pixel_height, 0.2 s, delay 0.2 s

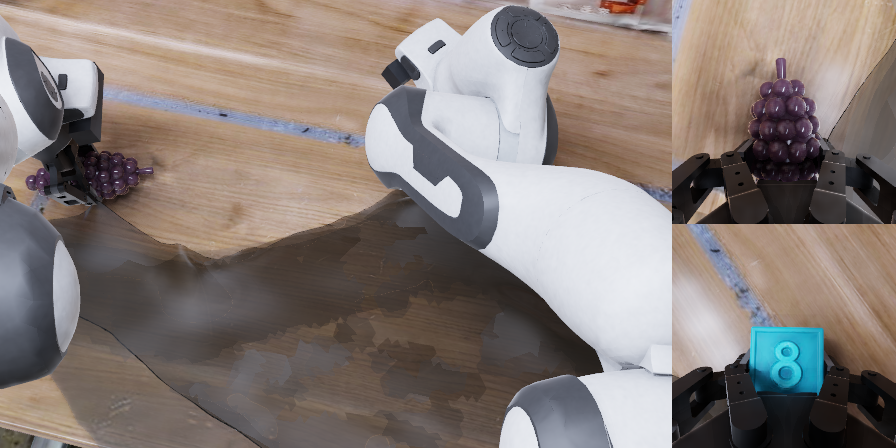R 103 1011 650, -23 94 25, 75 0 67, 51. L -304 1010 595, 22 97 1, 7 0 -100, 44. Camera 1045, 0 89 46, 100 0 0

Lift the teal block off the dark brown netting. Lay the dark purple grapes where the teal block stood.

R421125087495506504460 L097155082500499500460
